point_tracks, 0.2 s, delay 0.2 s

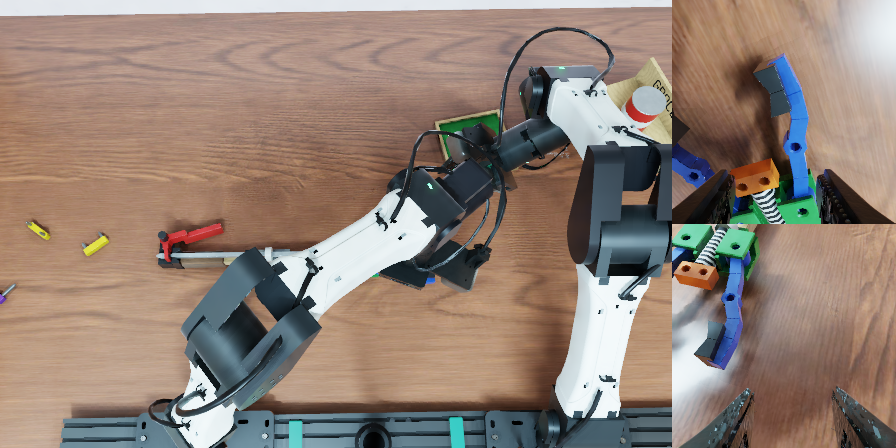R 180 -70 898, -77 39 50, -26 -92 30, 37. L 107 57 852, 3 31 95, -35 89 -28, 37. Camera 905, -4 -33 -94
0: (519.7, 145.7, 0.838)
1: (455.0, 196.4, 0.889)
2: (443.3, 164.3, 0.907)
10: (414.9, 239.3, 0.738)
11: (401.0, 279.1, 0.844)
12: (413.0, 244.5, 0.860)

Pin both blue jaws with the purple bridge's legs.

0: (519.7, 145.7, 0.838)
1: (455.1, 196.6, 0.889)
2: (443.2, 164.1, 0.907)
10: (348.7, 236.3, 0.716)
11: (359.0, 299.7, 0.809)
12: (345.9, 226.0, 0.848)
